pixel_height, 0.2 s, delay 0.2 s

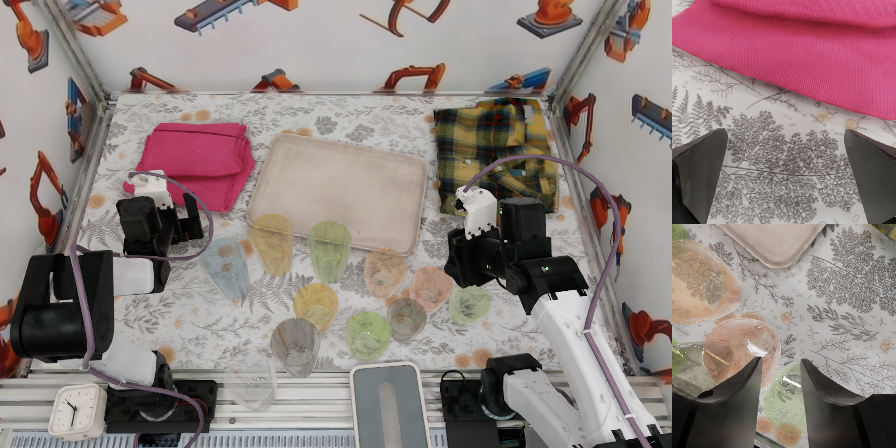R 227 820 383, -38 73 56, 88 10 47, 31. L -344 916 534, -12 46 88, 99 0 14, 95. Camera 960, 1 87 49, 100 -1 0

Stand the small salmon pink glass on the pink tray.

R455264151501496501499
